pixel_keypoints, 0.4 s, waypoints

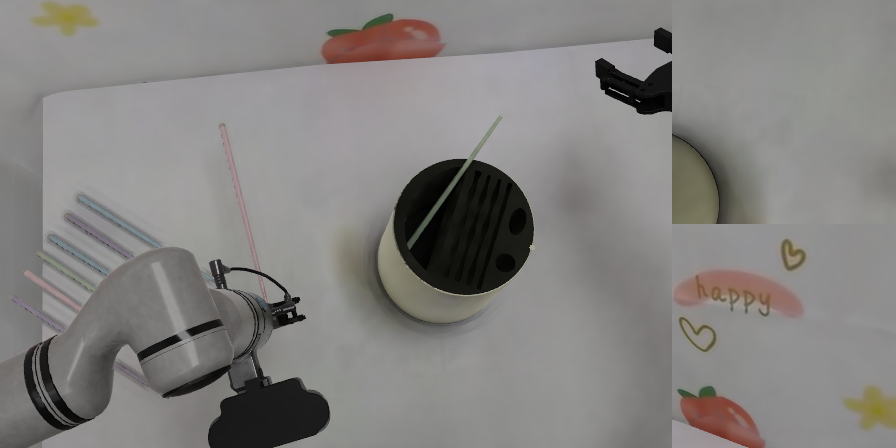R 297 -164 699, -38 -57 73, 88 -46 10, 62. L -72 105 774, 9 12 99, -95 31 5, 3. Camera 902, 0 -23 -97

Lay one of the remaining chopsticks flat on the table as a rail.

L424679619426663602441662604
